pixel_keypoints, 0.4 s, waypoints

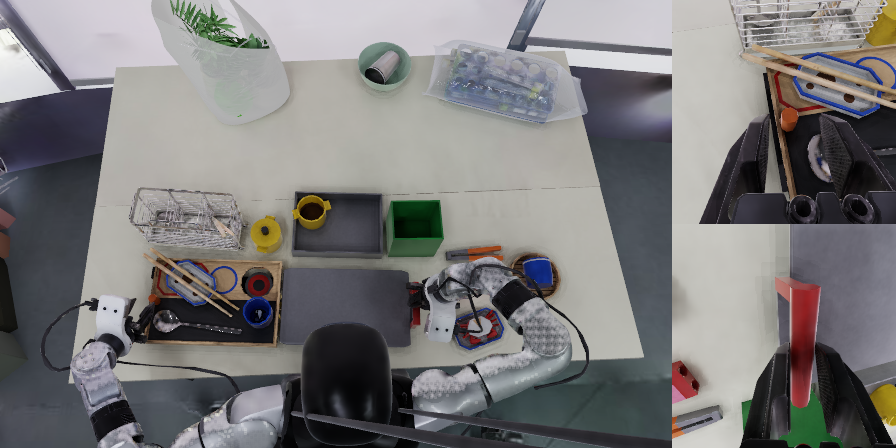R 163 159 1043, -35 33 87, -94 -15 -32, 15. L -378 158 1004, 17 -49 86, 98 19 -9, 34. Camera 1103, 0 -37 -93

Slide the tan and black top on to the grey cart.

R606597501580617499572615504 L274684500322624500294616500
